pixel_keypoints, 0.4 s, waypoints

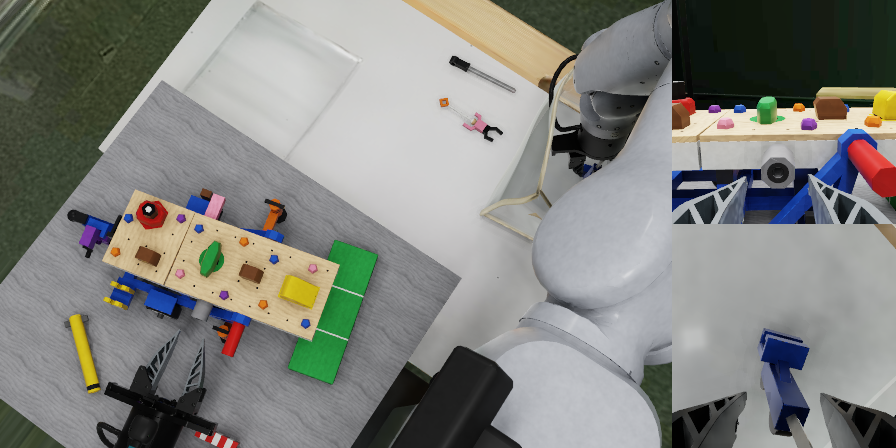R 399 -82 1241, 18 44 88, 98 -11 -15, 36. L -183 149 1009, 34 -92 21, 94 33 -8, 31. Camera 1240, 0 -23 -97

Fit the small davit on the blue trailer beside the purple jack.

R763356504738423504772418504 L318814500376687500335665500
